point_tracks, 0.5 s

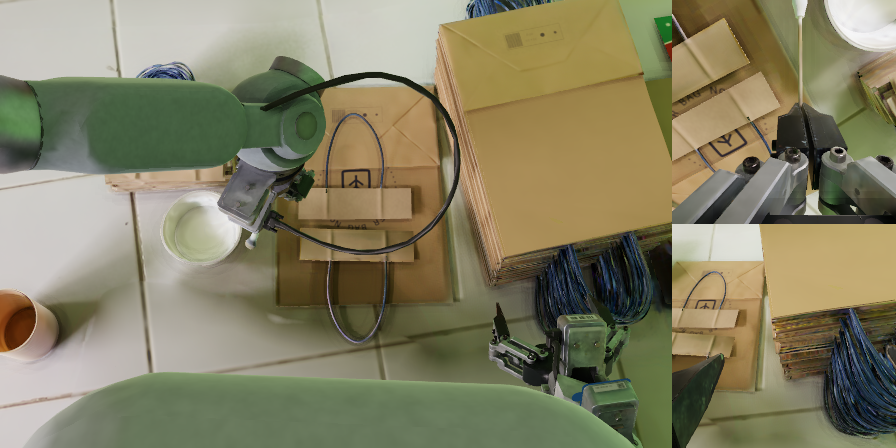R 231 85 991, -6 -59 80, 100 -10 0, 101. L -77 -42 1140, -6 19 98, -89 -45 4, 2. Camera 1196, 0 -27 -96
0: (571.8, 378.1, 0.895)
1: (488.5, 304.8, 0.991)
2: (596.1, 294.2, 0.991)
10: (275.2, 167.3, 1.023)
11: (268.5, 187.3, 1.141)
12: (283.7, 195.1, 1.140)

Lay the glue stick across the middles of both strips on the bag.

10: (311.8, 138.4, 1.057)
11: (323.4, 185.3, 1.165)
12: (338.3, 183.8, 1.162)
